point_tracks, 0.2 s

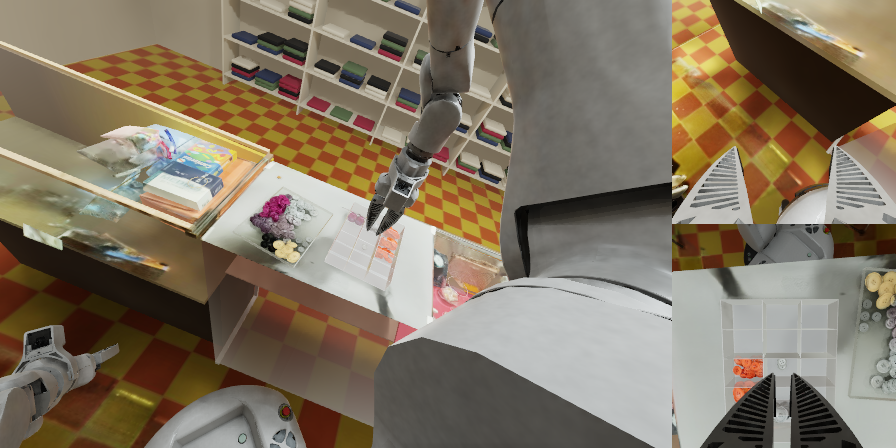R 106 11 745, -28 66 70, -90 -44 5, 20. L -606 324 648, -47 22 85, 84 -18 51, 119. Base. Head -34 51. Camera 586, 27 -66 -70
0: (393.3, 196.0, 0.661)
1: (381.1, 231.1, 0.744)
2: (368.0, 224.8, 0.746)
10: (63.0, 371.7, 0.545)
11: (118.7, 347.6, 0.683)
12: (42.0, 373.0, 0.612)
base: (0.000, 0.000, 0.000)
head: (-0.588, 0.898)

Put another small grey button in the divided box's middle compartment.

0: (393.8, 195.8, 0.661)
1: (381.8, 231.1, 0.743)
2: (368.4, 224.6, 0.745)
10: (63.0, 371.7, 0.545)
11: (118.7, 347.6, 0.683)
12: (41.9, 373.0, 0.612)
head: (-0.586, 0.896)
